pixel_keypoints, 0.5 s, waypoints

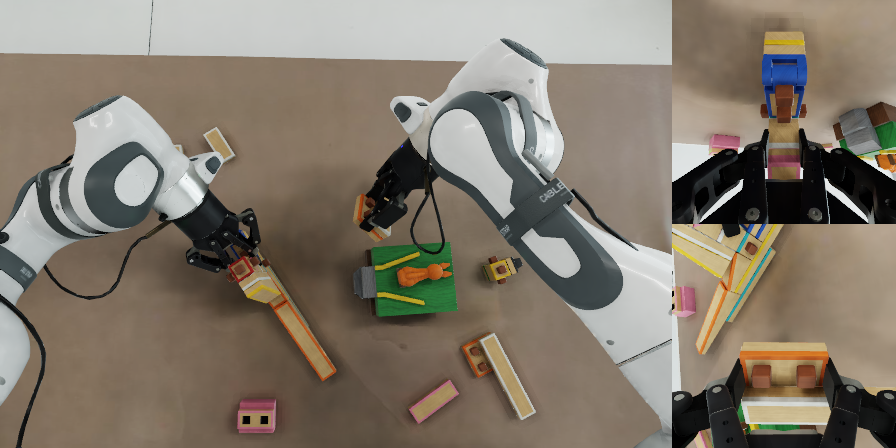R 55 -19 752, -52 55 65, 13 -70 70, 63. L -156 73 769, 44 64 62, 82 -57 1, 32. Camera 864, 2 -15 -99

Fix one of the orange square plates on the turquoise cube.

R550448511504527510498497465 L363508496412564496403574497
